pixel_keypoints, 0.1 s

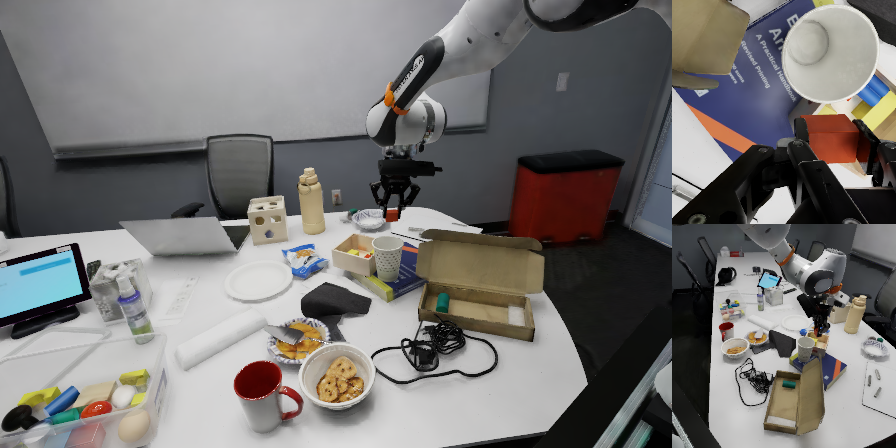R 158 -28 977, -4 89 45, -100 -2 -4, 36. Camera 615, -8 -91 -42

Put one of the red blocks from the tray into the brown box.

R581434441579498443572500436
